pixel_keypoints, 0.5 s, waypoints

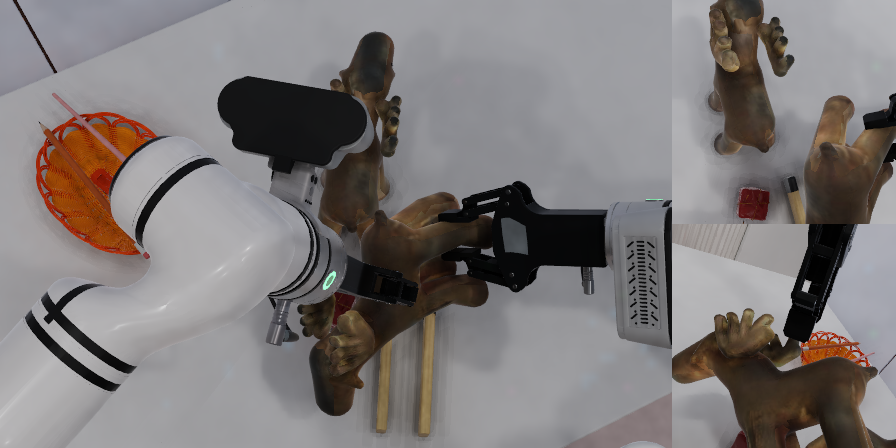R 104 10 874, -84 -1 54, -10 -98 -18, 27. L 20 48 811, 27 16 95, 93 19 -30, 61. Camera 1002, 0 -32 -95

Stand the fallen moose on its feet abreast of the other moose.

R744541502609552498608519503 L479564500574606499474575501
